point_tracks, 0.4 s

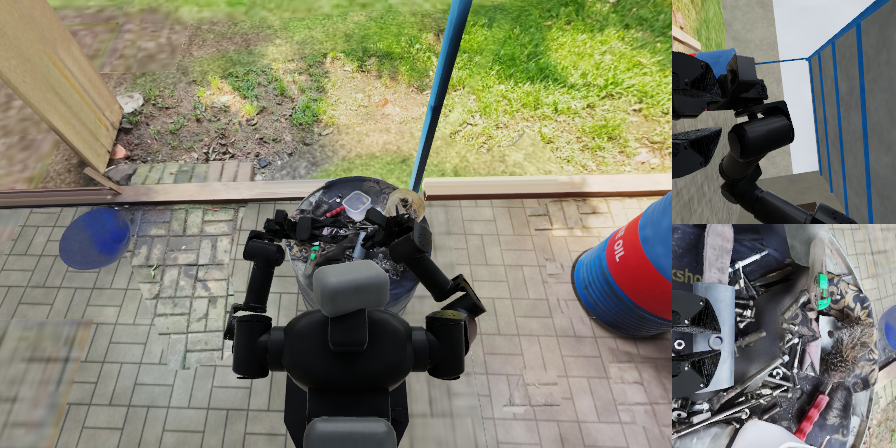R 107 72 1391, -51 25 82, 30 -84 44, 15. L 31 25 1195, 97 3 -25, -12 93 -35, 26. Camera 1316, -2 -48 -88
0: (382.9, 235.9, 1.293)
1: (362.4, 246.7, 1.384)
2: (364.9, 238.8, 1.399)
10: (311.0, 230.3, 1.224)
11: (344.6, 238.1, 1.187)
12: (346.1, 225.1, 1.203)

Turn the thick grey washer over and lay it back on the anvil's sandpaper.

0: (385.5, 236.4, 1.287)
1: (361.9, 246.1, 1.371)
2: (364.3, 239.7, 1.386)
10: (310.9, 230.3, 1.224)
11: (344.6, 238.1, 1.187)
12: (346.1, 225.0, 1.203)
